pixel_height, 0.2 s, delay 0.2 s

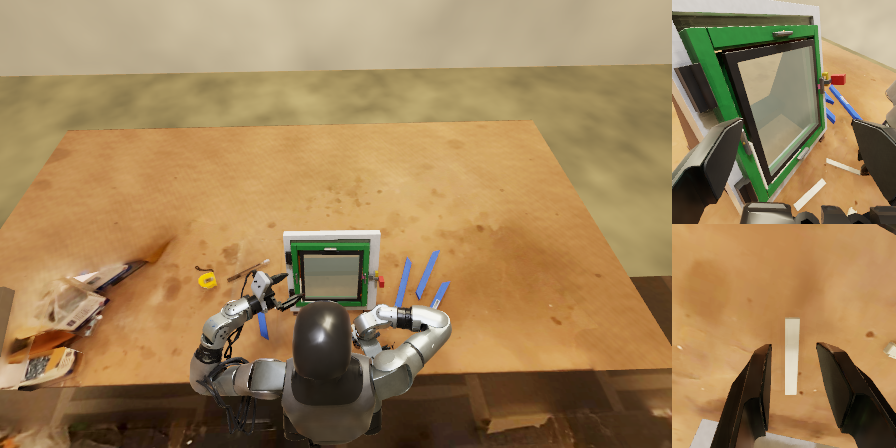R 86 998 203, 3 100 -9, -92 -1 -39, 31. L -121 805 319, 81 22 55, 59 -23 -77, 81. Camera 1034, 0 84 55, 100 0 0

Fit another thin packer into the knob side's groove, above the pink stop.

R362344014499500501501 L293286228500500500501
